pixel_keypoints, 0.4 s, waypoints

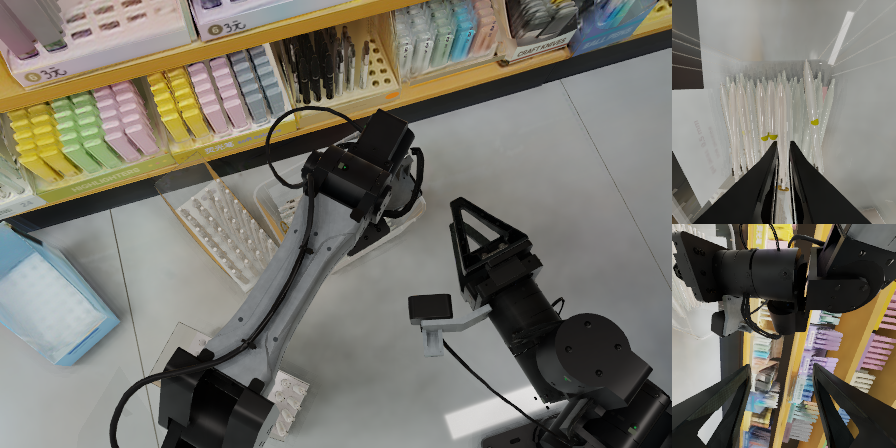R 134 -1 564, -44 -81 39, -19 -34 -92, 66. L 15 -6 763, -2 12 99, 53 85 -9, 14. Camera 792, 0 -31 -95

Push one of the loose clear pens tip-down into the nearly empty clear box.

R689645500623516496625478504 L515477521516509517505484517
